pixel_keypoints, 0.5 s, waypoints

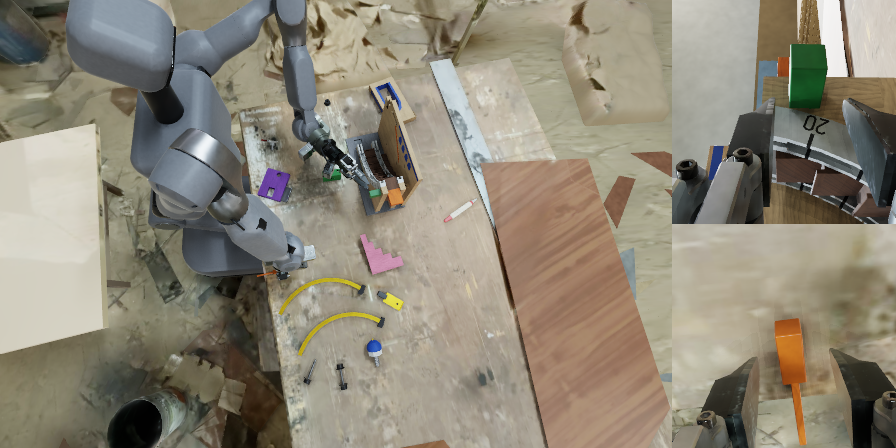R -203 164 1050, -25 31 92, 23 94 -25, 38. L 100 -133 986, 69 69 -19, 0 26 96, 35. Camera 1088, 1 -26 -96

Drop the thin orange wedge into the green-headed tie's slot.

R445561520442560516444580519 L505405500529444495531436505
